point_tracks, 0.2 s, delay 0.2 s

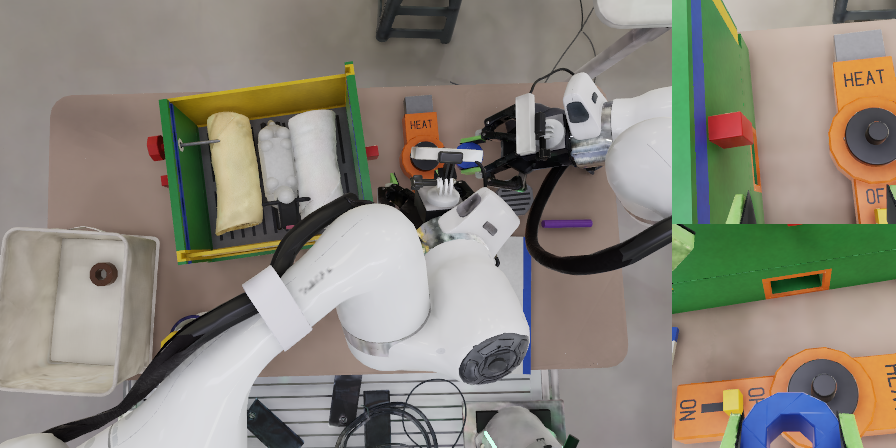R 231 -118 704, -72 4 69, 1 -100 6, 49. L 126 -72 642, -5 -58 81, 100 -8 1, 67. Camera 845, -1 -6 -100
0: (542.0, 144.7, 0.622)
1: (468.5, 176.1, 0.702)
2: (467.9, 137.4, 0.707)
10: (433.7, 222.2, 0.545)
11: (442.2, 176.6, 0.642)
12: (388.0, 180.7, 0.642)

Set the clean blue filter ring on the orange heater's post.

0: (528.6, 139.2, 0.649)
1: (455.1, 157.4, 0.717)
2: (454.9, 141.4, 0.718)
10: (448.8, 240.6, 0.585)
11: (449.9, 192.9, 0.679)
12: (408.4, 196.3, 0.679)
